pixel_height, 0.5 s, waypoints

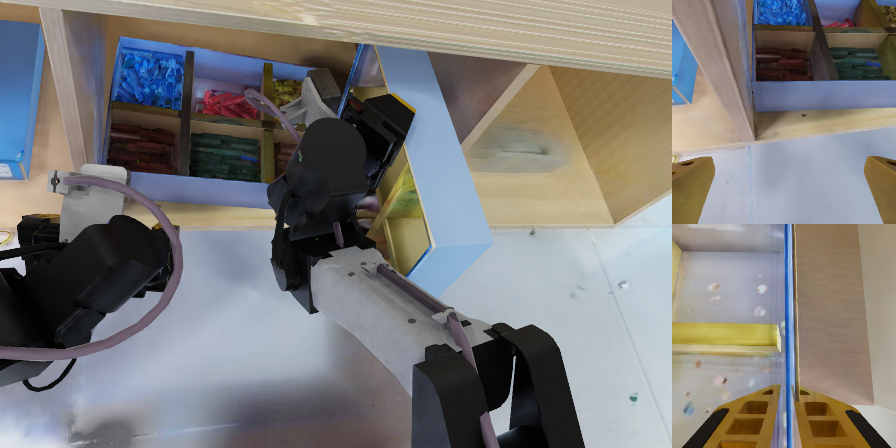R 212 440 407, 67 -5 75, -9 -100 2, 4. L -86 582 286, 5 58 81, 100 -9 1, 93. Camera 691, 25 84 48, 96 -29 0

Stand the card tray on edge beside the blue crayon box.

R400091248503502502496 L113228109500500500501
